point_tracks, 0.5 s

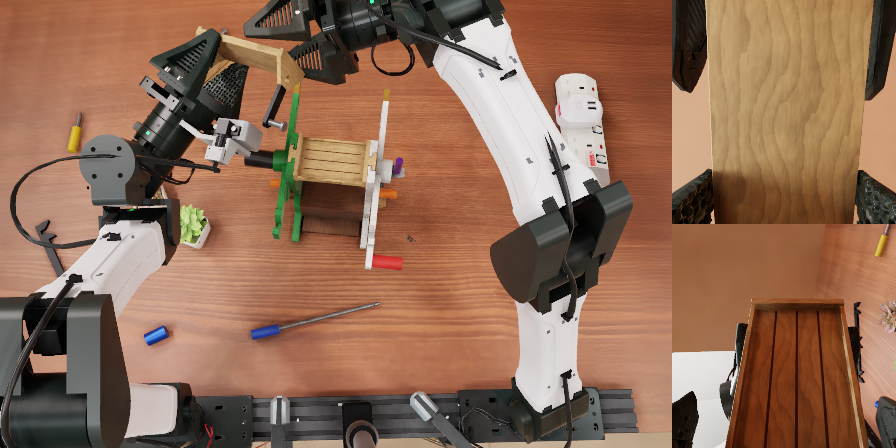R -74 -199 638, -95 19 25, 28 18 94, 83. L -131 -199 662, 59 -80 -2, 29 19 94, 62. Camera 880, -1 -30 -95
0: (372.9, 18.5, 0.609)
1: (251.3, 25.2, 0.590)
2: (287.2, 68.8, 0.687)
10: (164.7, 136.9, 0.664)
11: (240.4, 70.0, 0.700)
12: (207.0, 37.0, 0.624)

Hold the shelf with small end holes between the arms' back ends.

0: (360.4, 23.4, 0.615)
1: (239.6, 29.4, 0.599)
2: (278.3, 72.7, 0.695)
10: (164.7, 136.9, 0.664)
11: (232.8, 62.4, 0.681)
12: (216.2, 46.0, 0.643)
